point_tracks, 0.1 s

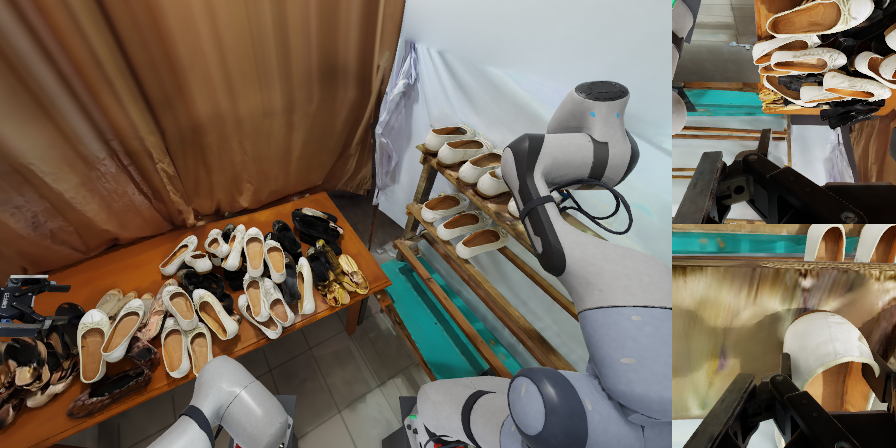R 511 -60 736, 23 46 86, -52 -69 51, 58. L -639 191 655, 59 23 77, -51 -64 58, 88. Camera 1092, 3 -68 -73
0: (544.1, 174.5, 0.634)
1: (538.2, 211.5, 0.717)
2: (512.9, 192.8, 0.756)
10: (-8.9, 303.9, 0.562)
11: (70.8, 286.4, 0.686)
12: (68.3, 322.9, 0.623)

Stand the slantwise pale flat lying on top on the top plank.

0: (544.1, 174.6, 0.634)
1: (532.7, 207.6, 0.725)
2: (518.0, 196.6, 0.748)
10: (-8.9, 303.9, 0.562)
11: (70.8, 286.5, 0.686)
12: (68.4, 323.0, 0.624)
